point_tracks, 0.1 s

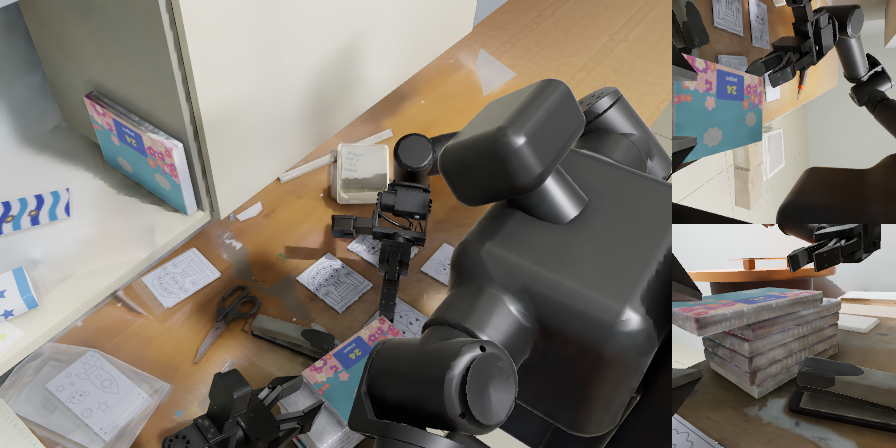R 89 151 1084, -18 90 -39, 6 41 91, 52. L -46 256 917, 74 -24 63, 64 56 -53, 43. Camera 986, 0 -69 -72
0: (396.8, 247.6, 1.131)
1: (387.2, 304.9, 1.051)
2: (386.7, 316.6, 1.116)
10: (236.6, 434.8, 0.841)
11: (318.4, 413.4, 0.900)
12: (292.2, 383.0, 0.934)

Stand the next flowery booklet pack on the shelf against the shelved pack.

0: (396.0, 251.2, 1.132)
1: (386.6, 307.0, 1.049)
2: (385.8, 319.8, 1.109)
10: (240.8, 427.2, 0.841)
11: (320.6, 405.6, 0.905)
12: (293.7, 374.7, 0.936)
